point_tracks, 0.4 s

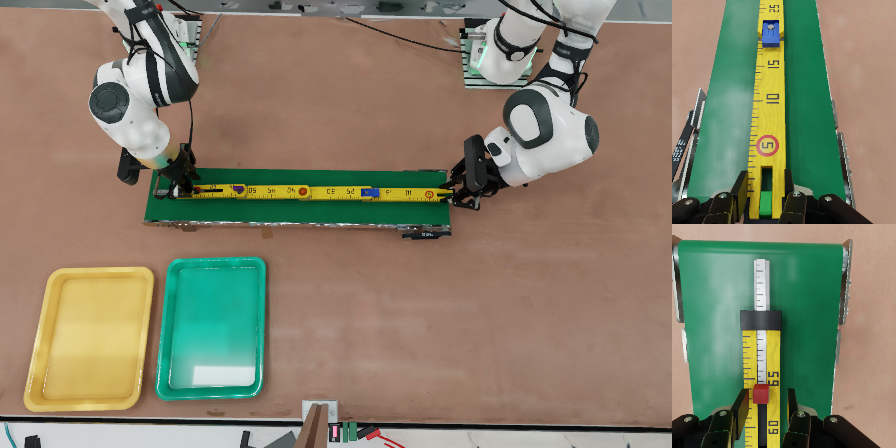R -353 -99 1003, 6 30 95, 1 -95 30, 36. L 276 -77 1014, -56 25 79, 2 -95 31, 34. Camera 1036, 1 -32 -95
0: (173.1, 162.8, 0.889)
1: (193.2, 194.7, 0.994)
2: (195.9, 174.0, 1.011)
10: (485.9, 177.3, 0.919)
11: (444.6, 183.7, 1.022)
12: (446.0, 203.4, 1.006)

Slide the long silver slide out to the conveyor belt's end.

0: (173.8, 166.8, 0.895)
1: (193.6, 198.5, 1.000)
2: (196.3, 178.0, 1.018)
10: (486.0, 177.4, 0.919)
11: (445.1, 189.8, 1.017)
12: (445.6, 197.3, 1.011)
